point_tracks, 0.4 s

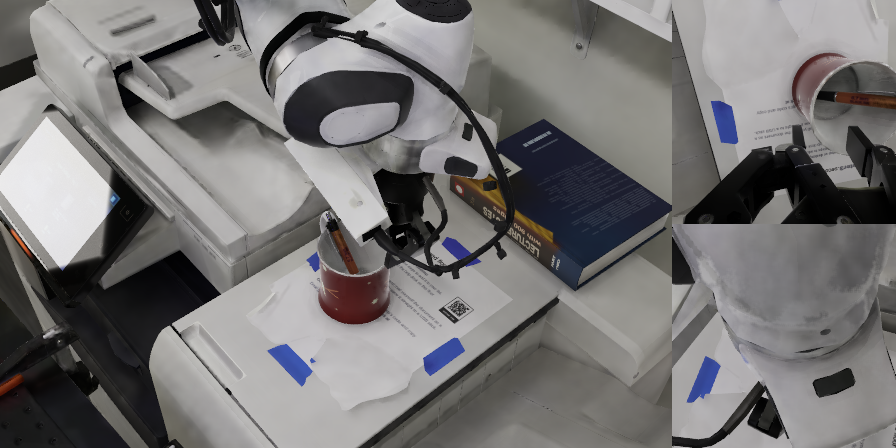R 55 23 960, -7 62 78, -51 -69 50, 39. Camera 832, 0 -70 -71
0: (397.0, 174.6, 0.866)
1: (398.2, 263.1, 0.945)
2: (370.2, 226.6, 0.975)

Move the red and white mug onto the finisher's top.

0: (380.8, 214.1, 0.900)
1: (384.2, 297.1, 0.978)
2: (357.6, 260.9, 1.009)
